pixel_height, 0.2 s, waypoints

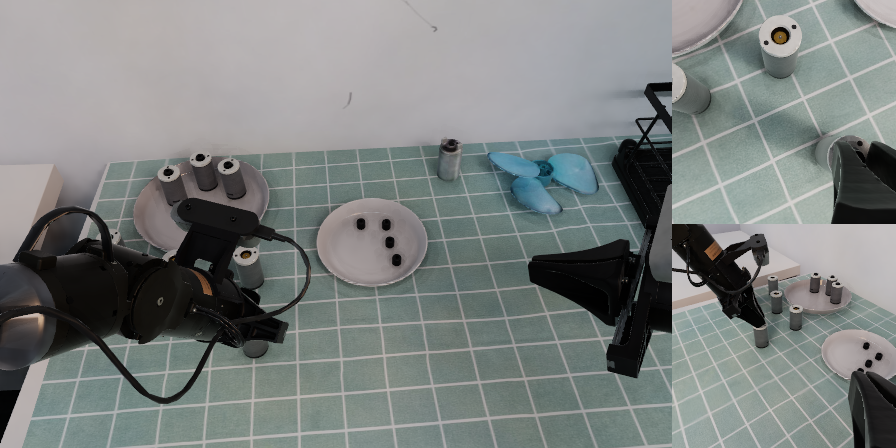R 154 373 281, -82 32 48, 51 1 86, 0. L -122 498 328, 19 87 46, 93 0 -38, 11. Camera 566, -4 74 67, 100 5 0

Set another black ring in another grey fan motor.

R547270193500500500500 L244315068500500500494
